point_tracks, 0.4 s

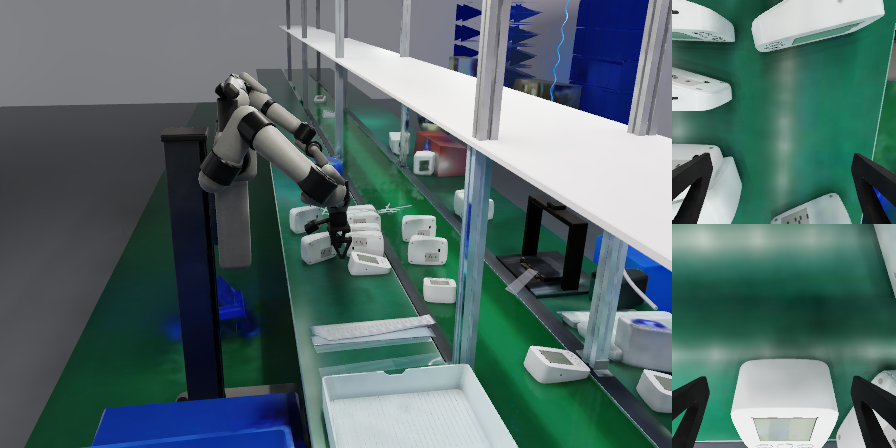R 14 85 1944, 7 94 35, -12 -34 93, 90. L -43 -76 2098, 4 99 15, -99 6 -16, 90. Camera 820, 0 -94 -34
0: (337.9, 215.4, 1.902)
1: (342.5, 256.6, 1.893)
2: (338.3, 243.9, 1.995)
10: (322.2, 168.3, 2.080)
11: (308.1, 203.4, 2.089)
12: (339.0, 201.6, 2.106)

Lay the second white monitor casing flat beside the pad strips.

0: (337.3, 216.1, 1.902)
1: (341.9, 257.4, 1.892)
2: (337.4, 244.7, 1.994)
10: (322.2, 168.3, 2.080)
11: (308.1, 203.4, 2.089)
12: (339.1, 201.6, 2.106)
